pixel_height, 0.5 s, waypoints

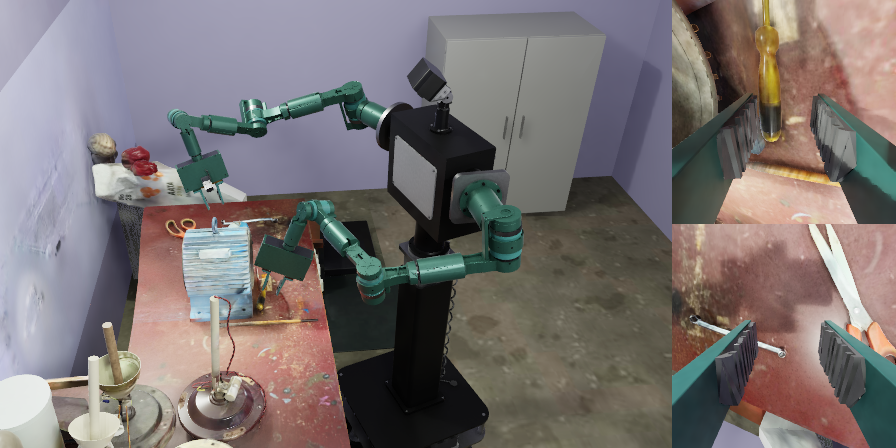R -409 1172 1839, 25 96 -9, -91 20 -37, 43. L -193 1252 1493, -35 94 2, 93 35 -7, 36. Base. Head -19 52. Camera 1306, 0 56 83, 100 0 0

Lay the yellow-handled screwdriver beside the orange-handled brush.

R214203134500500500499 L266290045500497500499 B500500500 E501499
